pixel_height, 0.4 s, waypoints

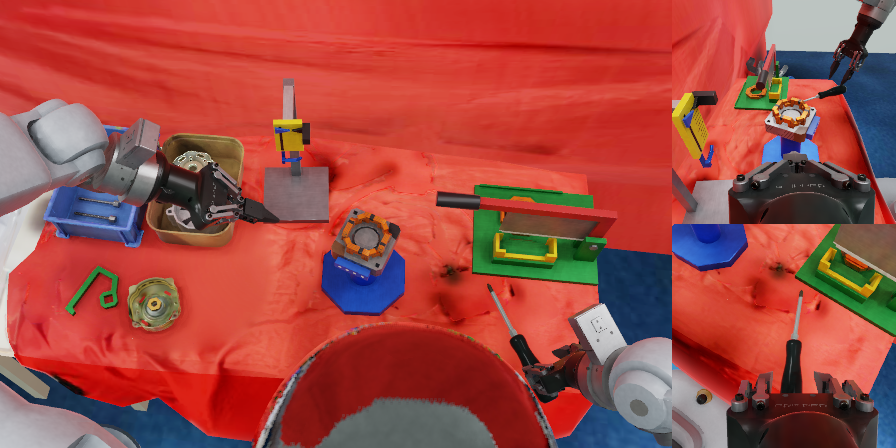R 294 1042 321, -14 92 38, 88 -5 47, 49. L -87 916 487, 82 57 -3, -3 0 -100, 0. Camera 1107, 0 89 46, 100 0 0

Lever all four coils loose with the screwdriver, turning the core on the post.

R546369062494506505501 L274219191
